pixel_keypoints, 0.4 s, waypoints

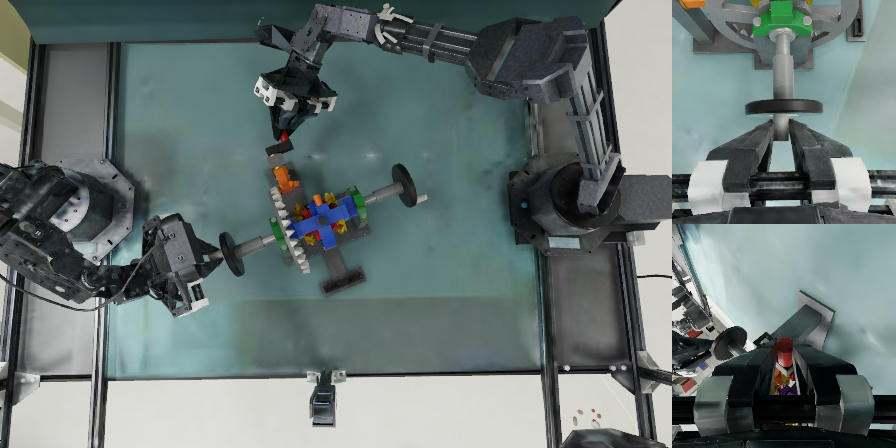R -99 -170 740, -43 73 53, 67 -14 73, 13. L -205 55 673, 52 -10 85, 39 91 -13, 12. Camera 797, 2 -16 -99

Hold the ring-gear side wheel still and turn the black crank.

R466268463433360468445361464 L315568501382559501376537500
